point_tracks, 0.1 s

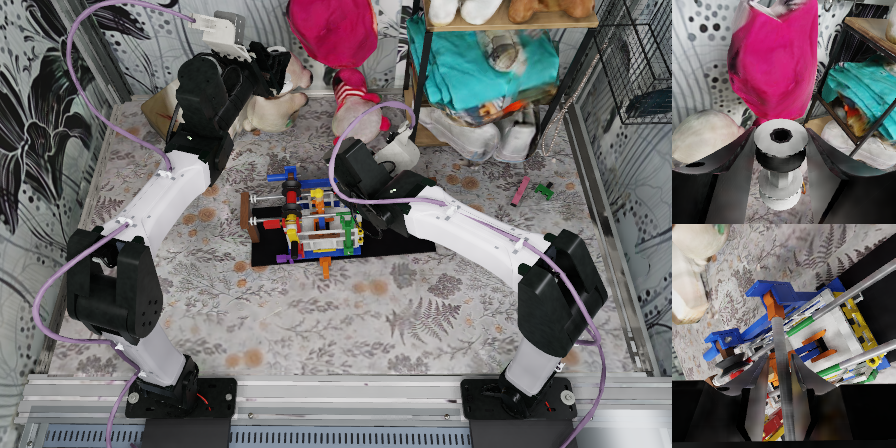R 18 -72 929, -9 -35 93, 73 62 30, 18. L -107 -298 856, 43 -84 33, 87 29 -40, 40. Camera 963, -3 -49 -87
0: (353.2, 205.5, 0.817)
1: (338.1, 179.3, 0.923)
2: (352.6, 192.2, 0.934)
10: (240.9, 105.7, 0.816)
11: (288.9, 56.0, 0.844)
12: (260.9, 51.0, 0.868)

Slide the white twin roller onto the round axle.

0: (343.1, 205.2, 0.816)
1: (341.8, 175.9, 0.922)
2: (354.4, 187.9, 0.929)
10: (241.0, 105.6, 0.816)
11: (279.5, 54.3, 0.852)
12: (270.0, 52.7, 0.860)
